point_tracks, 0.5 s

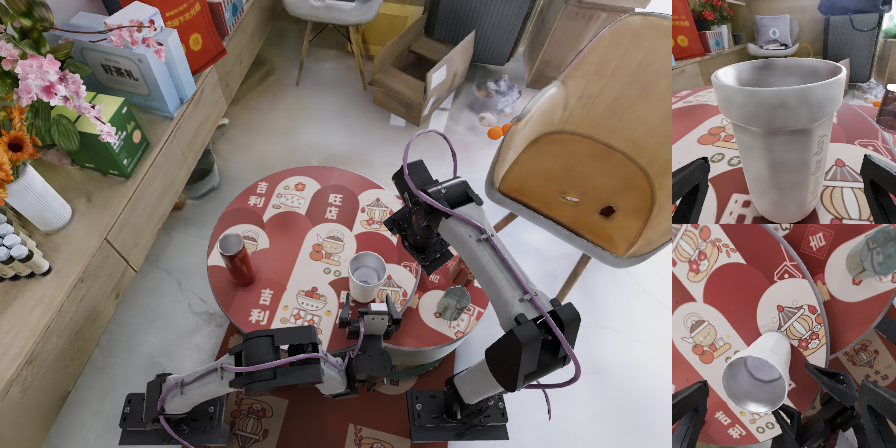R 163 51 849, -1 36 93, 61 74 -28, 89. L 75 177 943, 0 -84 54, 100 2 4, 89. Camera 975, 2 -54 -84
0: (424.5, 228.2, 0.737)
1: (395.8, 229.0, 0.865)
2: (429.5, 267.8, 0.834)
10: (370.3, 350.2, 0.878)
11: (390.7, 299.2, 0.945)
12: (344.8, 298.5, 0.941)

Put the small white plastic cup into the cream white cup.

0: (423.7, 226.8, 0.738)
1: (395.0, 227.2, 0.865)
2: (428.7, 266.5, 0.834)
10: (370.0, 349.7, 0.878)
11: (390.5, 298.6, 0.945)
12: (344.4, 298.1, 0.941)
